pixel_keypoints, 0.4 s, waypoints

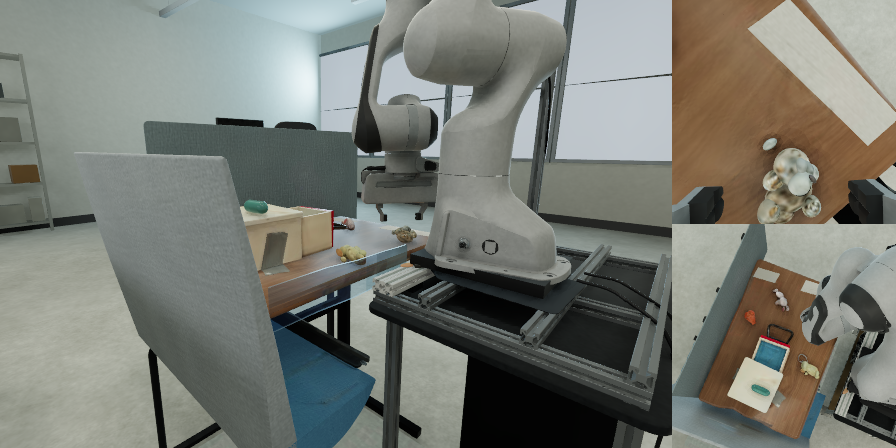R 166 -19 872, 1 98 19, 99 -4 11, 78. Camera 229, 0 -98 -22

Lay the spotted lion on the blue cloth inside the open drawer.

R569442497548514503585512502
